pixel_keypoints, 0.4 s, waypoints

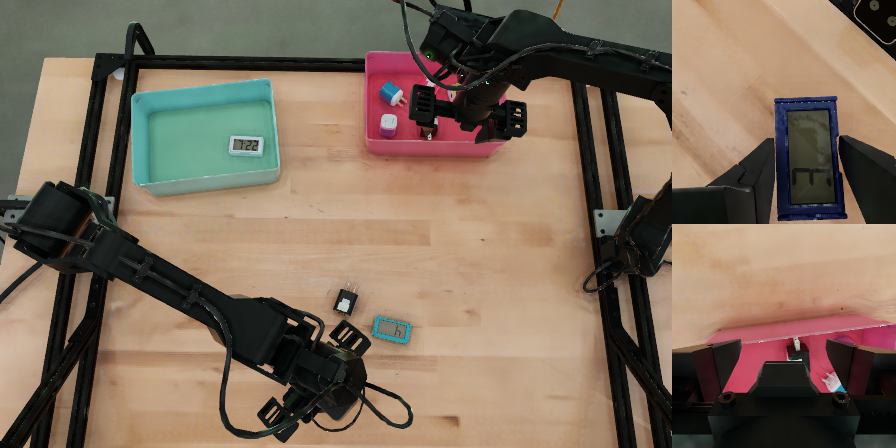R 194 -147 877, -11 33 94, -99 -14 -7, 79. L -5 258 792, 35 58 74, -68 69 -23, 33. Camera 899, 0 -29 -96

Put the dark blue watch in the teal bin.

R632364482624406497584457453 L422600465457658481465641474
